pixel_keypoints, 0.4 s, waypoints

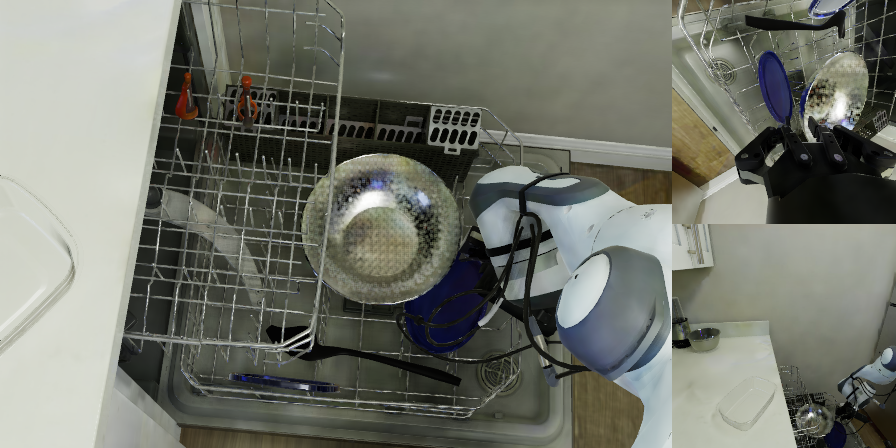R 222 58 1408, -38 13 91, -82 -50 -27, 37. Camera 852, 4 -34 -94

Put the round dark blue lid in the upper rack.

R728562508684592501659582494
